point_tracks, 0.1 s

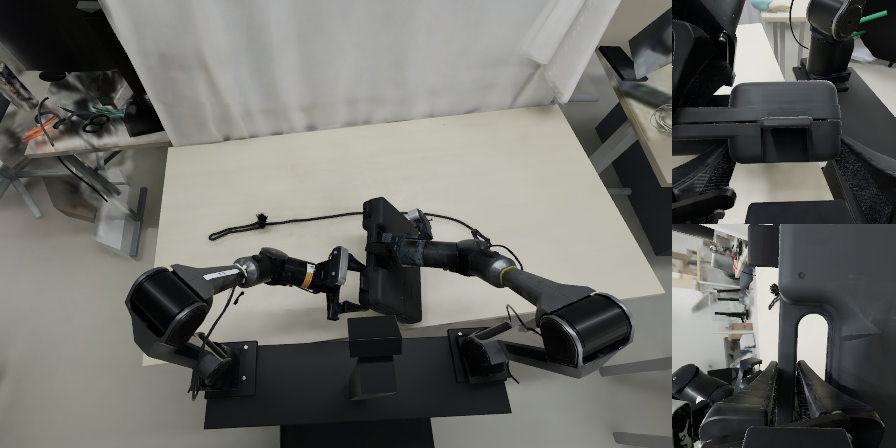R 89 58 833, -83 -3 56, 50 41 77, 15. L 62 148 816, 88 28 38, -8 88 -46, 85. Camera 956, -1 -45 -89
0: (423.5, 253.0, 0.766)
1: (370.8, 246.1, 0.819)
2: (377.0, 251.5, 0.846)
10: (315.6, 277.0, 0.771)
11: (362.0, 311.4, 0.792)
12: (364.0, 267.0, 0.840)

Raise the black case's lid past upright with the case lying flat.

0: (423.5, 255.7, 0.771)
1: (372.8, 251.2, 0.832)
2: (376.5, 254.3, 0.847)
10: (315.6, 277.0, 0.771)
11: (362.0, 310.3, 0.793)
12: (364.0, 267.9, 0.839)
